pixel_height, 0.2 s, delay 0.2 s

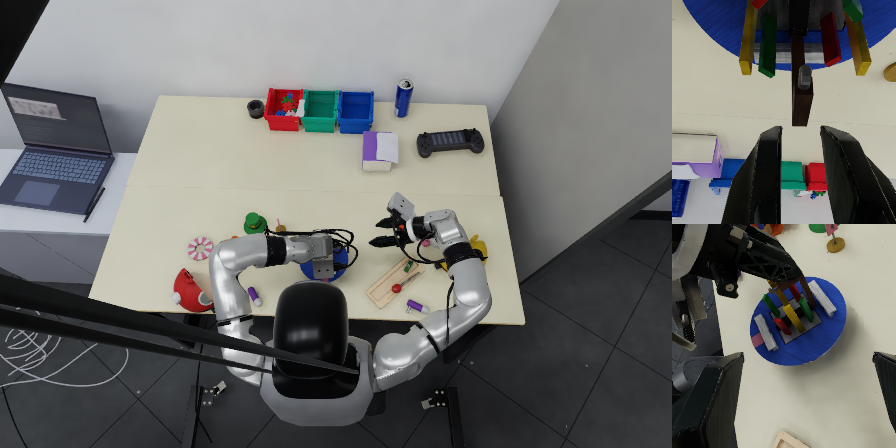R 82 866 429, -85 51 11, 33 36 88, 64. L -56 925 444, -3 86 51, -100 0 -6, 20. Camera 1058, -2 88 47, 100 2 0

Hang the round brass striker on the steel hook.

R377234192500500500499 L322240149499499499501
